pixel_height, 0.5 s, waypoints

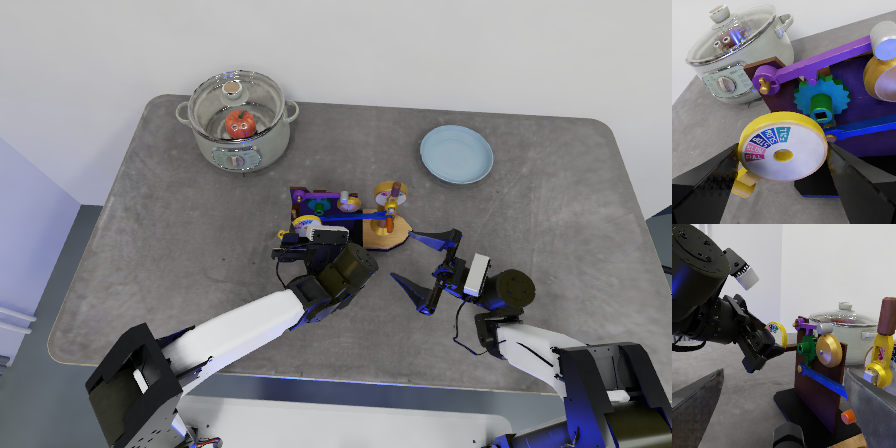R 138 633 260, -90 -6 43, 44 0 90, 87. L -48 662 327, -29 40 87, 92 37 13, 62. Camera 820, 1 89 46, 100 -1 0

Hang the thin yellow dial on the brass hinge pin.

R405255186499500499501 L312215181511533532458
